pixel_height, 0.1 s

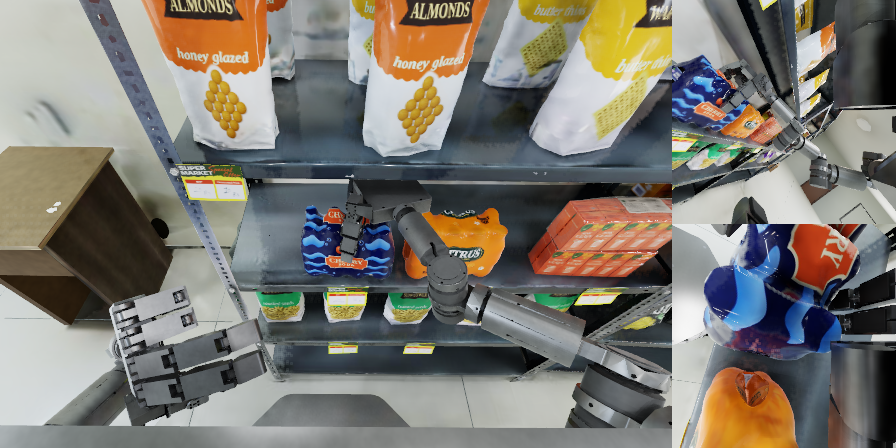R 66 578 488, -10 99 -8, -47 -12 -87, 68, tips -97 24 162, -136 -104 147, -106 -116 148, -51 -79 40, -35 -101 41. L -135 465 169, 83 34 45, 24 -93 26, 162, tips -105 7 160, -201 184 118, -177 207 119, -46 83 41, -29 104 41. Base. Head 0 50. Camera 706, 1 76 65, 100 -1 0

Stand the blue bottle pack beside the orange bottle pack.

R362228123500500501470t500499500i500500499m499500500r500500500l500500500 L239344241500500500499t500500500i500500500m500500500r500500499l500500500
